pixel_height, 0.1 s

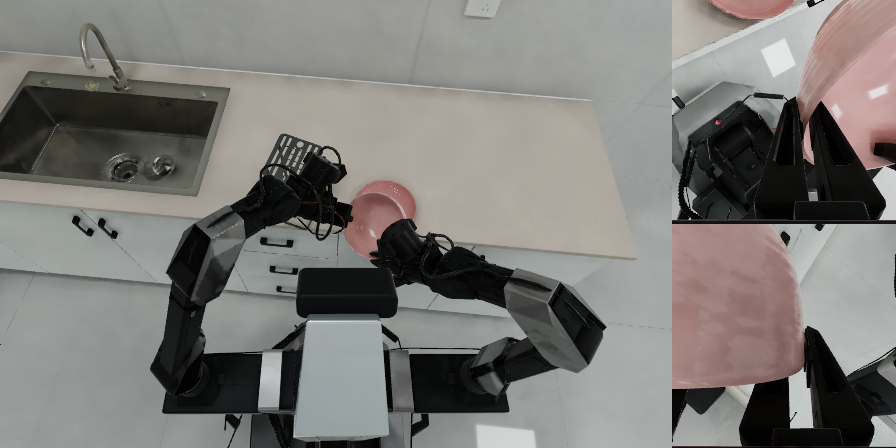R 101 811 359, -42 78 47, 23 59 -77, 7. L 43 797 449, 60 77 22, 75 -46 -47, 5. Camera 988, 2 88 48, 100 -2 0

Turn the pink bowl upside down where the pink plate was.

R374257179500500501493 L348218191500500500495
